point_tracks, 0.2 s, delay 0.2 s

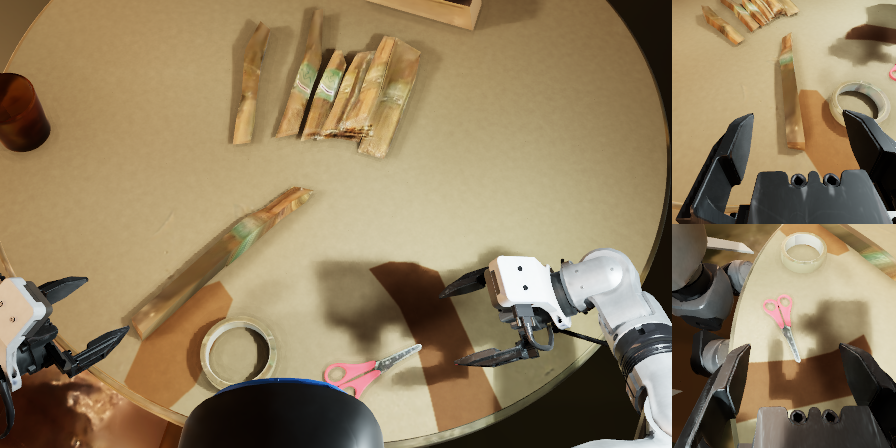R 137 117 757, -84 35 42, -15 -89 44, 75. L -265 93 743, 65 -38 66, 69 66 -29, 75. Camera 851, 5 -43 -90
0: (559.5, 294.6, 0.707)
1: (465.8, 367.5, 0.736)
2: (446.9, 287.7, 0.778)
10: (-6.9, 363.8, 0.664)
11: (124.5, 337.6, 0.729)
12: (74.5, 278.5, 0.757)

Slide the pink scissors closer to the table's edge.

0: (559.5, 294.5, 0.707)
1: (465.9, 368.0, 0.736)
2: (446.7, 287.4, 0.778)
10: (-8.6, 363.9, 0.664)
11: (122.9, 337.3, 0.729)
12: (72.4, 278.4, 0.757)
